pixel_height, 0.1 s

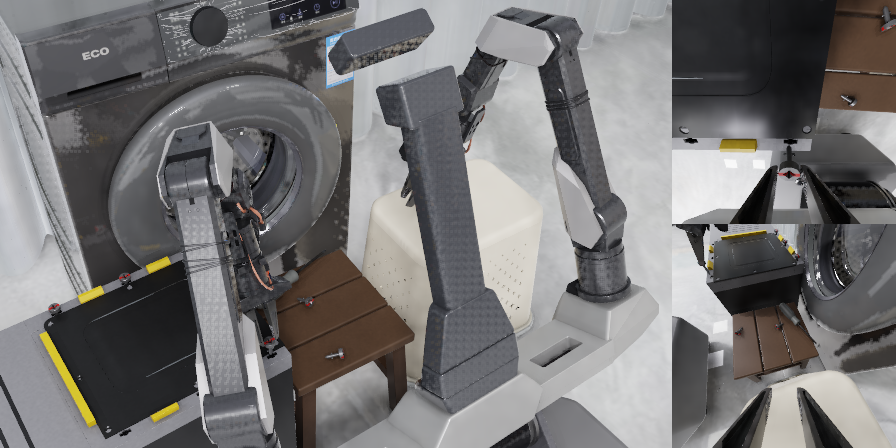R 139 1001 1175, -45 88 -13, -27 0 96, 19. L -112 1033 860, 24 90 -35, 82 0 57, 17. Camera 1467, 0 67 74, 100 0 0

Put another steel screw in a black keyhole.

R409198466500500500500 L269339431502501501483
